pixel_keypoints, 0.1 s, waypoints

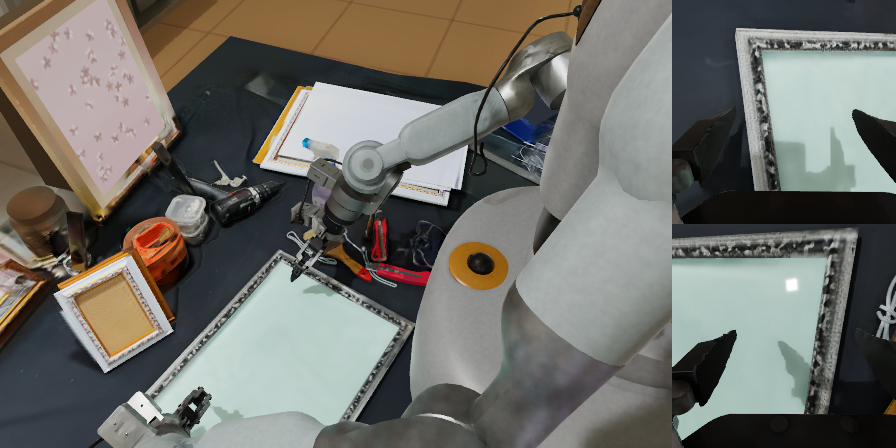R -71 95 1071, -44 67 60, 42 -43 80, 92. L -279 335 869, -24 13 96, 66 -71 26, 92. Camera 924, 0 -65 -76

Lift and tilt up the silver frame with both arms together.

R490516507453591507478552507 L336820510364753508317831509
